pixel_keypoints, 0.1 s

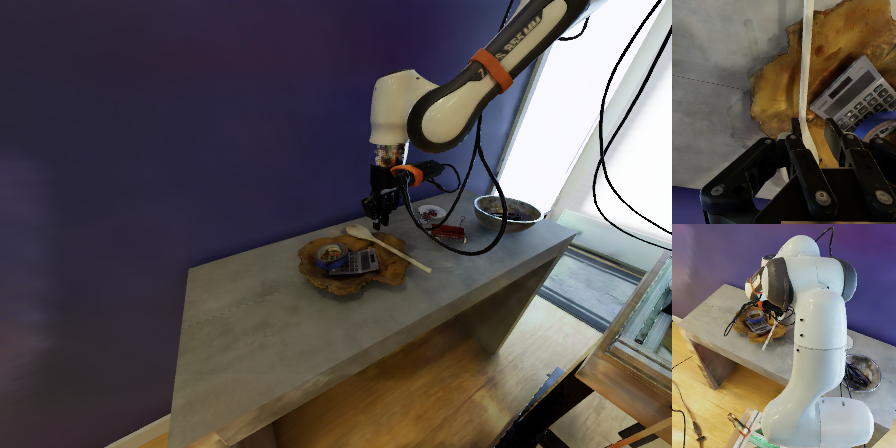R 124 -2 606, 3 85 52, -79 34 -52, 31. Camera 445, -3 -85 -53

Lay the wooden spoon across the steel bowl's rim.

R547441502551496506536507500
